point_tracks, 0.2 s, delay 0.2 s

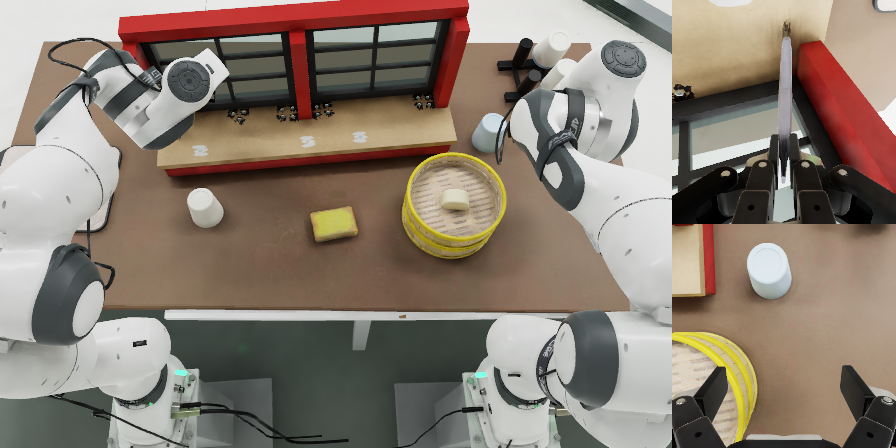R 425 -186 1108, -1 16 99, 100 -6 2, 88. L -346 -289 1170, -31 -16 94, -95 -4 -32, 11. Camera 1135, -1 -42 -91
0: (559.1, 116.8, 0.989)
1: (509.6, 138.6, 1.106)
2: (559.2, 135.6, 1.109)
10: (184.8, 92.0, 1.057)
11: (176.0, 95.6, 1.165)
12: (190.1, 97.2, 1.175)

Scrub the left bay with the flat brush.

0: (559.2, 116.8, 0.989)
1: (509.6, 138.6, 1.106)
2: (559.3, 135.6, 1.109)
10: (218.2, 87.2, 1.073)
11: (209.3, 92.9, 1.183)
12: (218.2, 93.9, 1.189)
